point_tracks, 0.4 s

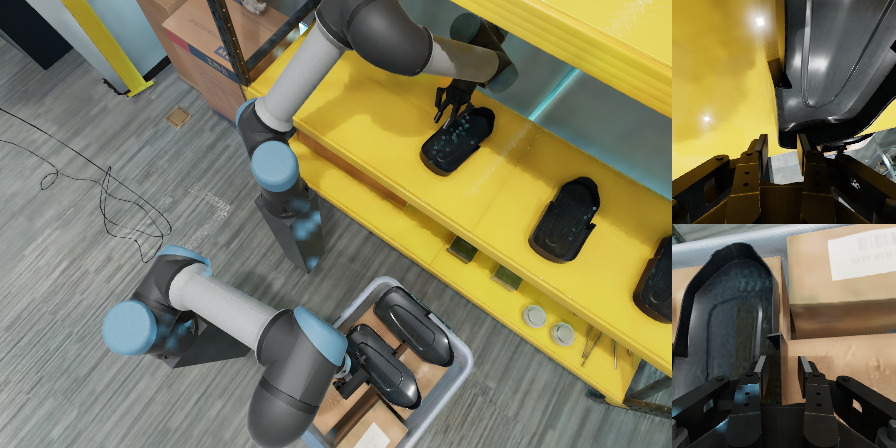R 76 489 1138, 43 54 72, -72 68 -8, 28. L 345 -334 1152, -37 76 53, 70 61 -38, 28. Camera 1082, 0 -31 -95
0: (344.4, 368.0, 1.052)
1: (365.4, 372.2, 1.140)
2: (354.6, 383.0, 1.136)
10: (463.8, 84.2, 1.088)
11: (449.1, 124.0, 1.143)
12: (437.1, 116.7, 1.161)

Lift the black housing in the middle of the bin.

0: (344.8, 367.5, 1.066)
1: (362.2, 375.0, 1.153)
2: (357.8, 379.5, 1.151)
10: (463.8, 84.3, 1.088)
11: (449.1, 124.0, 1.143)
12: (437.1, 116.8, 1.161)
